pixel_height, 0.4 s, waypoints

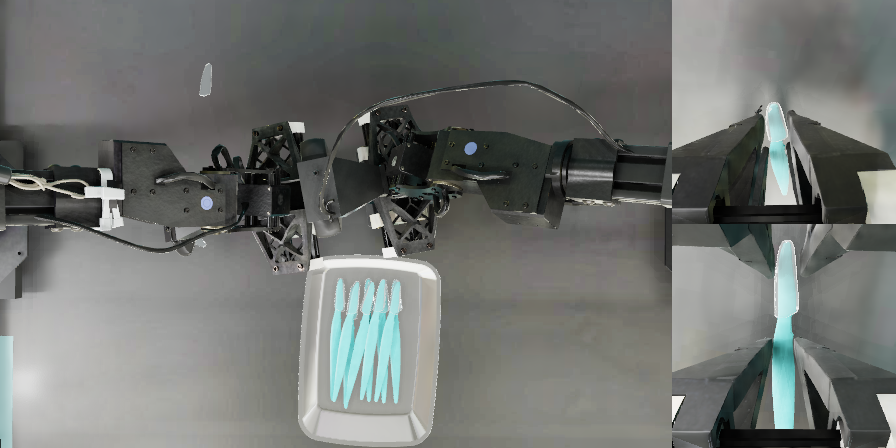R 22 822 49, -33 94 -6, -18 0 98, 9. L -29 823 42, 40 91 6, -14 0 99, 12. Camera 870, -2 100 1, 100 2 0

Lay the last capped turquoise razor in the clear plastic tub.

R370191050500500500491 L326198047500500499516
